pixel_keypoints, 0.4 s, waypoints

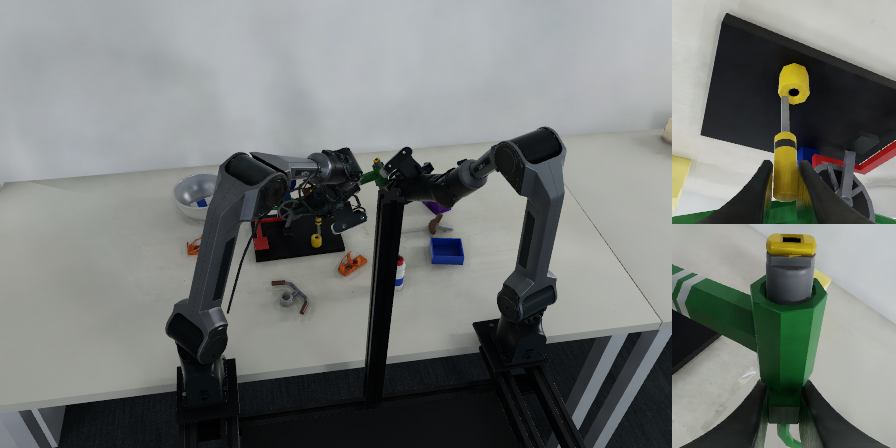R 120 -85 1421, -49 -6 87, 70 -62 35, 16. L -40 -25 1377, -26 36 90, -85 35 -39, 12. Camera 1000, 2 -75 -66

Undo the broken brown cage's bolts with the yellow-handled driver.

R583447500548449502554442498 L495452499477487501485483497
